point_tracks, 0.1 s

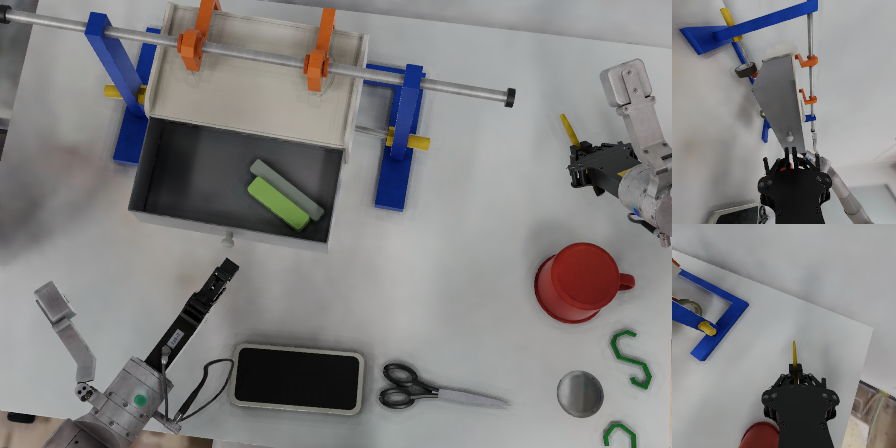R 312 -91 1094, -23 -36 90, 93 -35 10, 7. L -124 53 981, 56 -78 29, 17 -23 -96, 6. Camera 1100, 0 -26 -97
0: (634.1, 182.5, 0.986)
1: (573.1, 155.8, 1.093)
2: (592.4, 148.6, 1.096)
10: (161.9, 358.4, 0.947)
11: (227.6, 269.1, 0.969)
12: (226.4, 273.1, 0.994)

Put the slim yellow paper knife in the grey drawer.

0: (615.9, 186.7, 0.944)
1: (551.6, 159.6, 1.050)
2: (565.8, 152.7, 1.052)
10: (161.9, 358.5, 0.947)
11: (227.6, 269.3, 0.969)
12: (226.5, 273.2, 0.993)
